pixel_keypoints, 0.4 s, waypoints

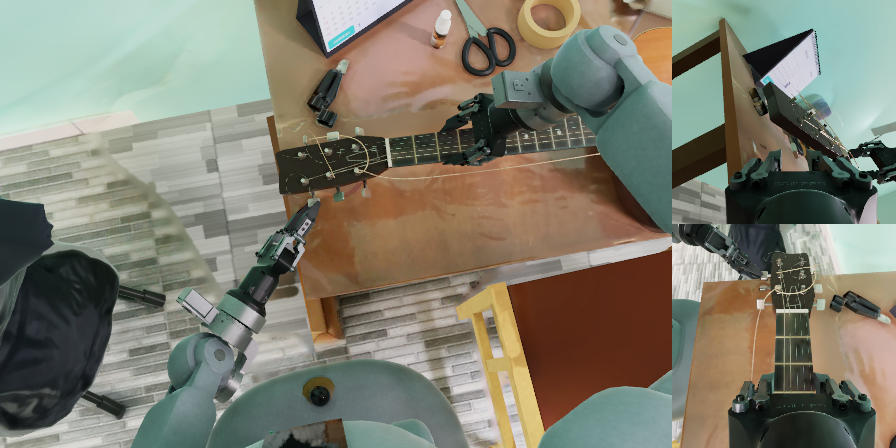R 165 -115 1184, -49 22 84, -11 -98 19, 45. L -39 -26 1223, 53 -81 23, 40 1 -91, 30. Camera 1245, 0 -20 -98

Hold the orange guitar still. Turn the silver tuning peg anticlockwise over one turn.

R661347500611413501605360499 L434570499490487510462463487
